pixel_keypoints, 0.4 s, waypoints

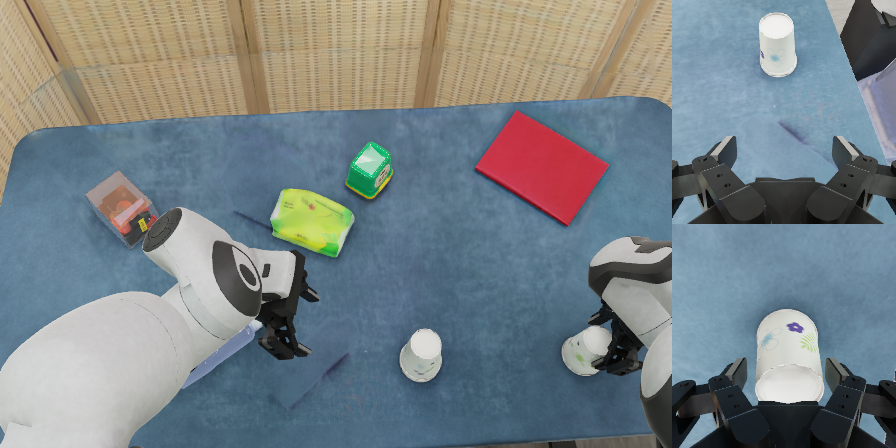R 454 205 1092, -24 46 86, -13 86 -50, 70. L -44 163 1022, 54 48 69, -13 86 -49, 85. Camera 1121, 0 -49 -87

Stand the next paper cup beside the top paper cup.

R799629463751629467755705465 L428606500468696500478606500
